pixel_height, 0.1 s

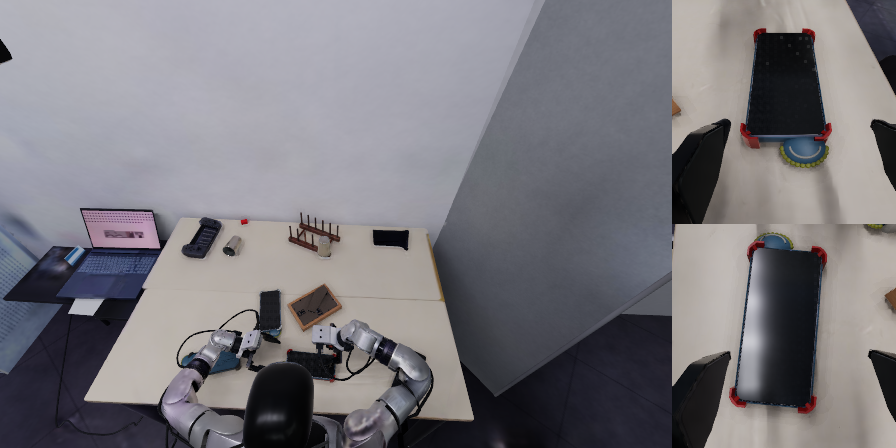R -23 930 362, -58 81 0, -1 -1 100, 82. L -176 954 354, 90 43 -10, -10 -1 -99, 82. Camera 1036, 2 71 70, 100 -2 0

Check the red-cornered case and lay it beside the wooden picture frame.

R314353099499506519501 L274355082500500500501
